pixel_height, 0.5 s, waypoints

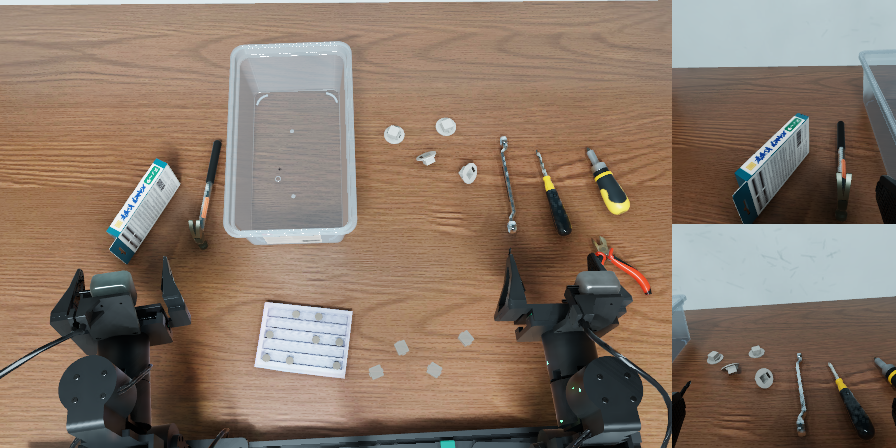R 242 752 217, -4 11 99, 100 8 3, 100. L -285 740 206, -18 18 97, 98 8 17, 101. Camera 926, -3 94 34, 100 3 0

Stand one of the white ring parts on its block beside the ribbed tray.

R541233179488496491432
